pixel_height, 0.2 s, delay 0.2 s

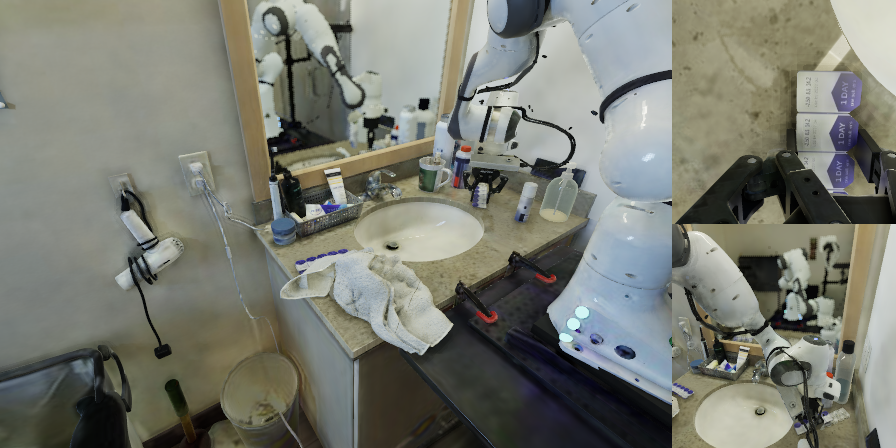R 476 518 991, 0 100 0, -93 0 36, 45. Camera 523, -1 52 85, 100 3 0

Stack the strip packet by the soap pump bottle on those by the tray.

R485189054500491499474
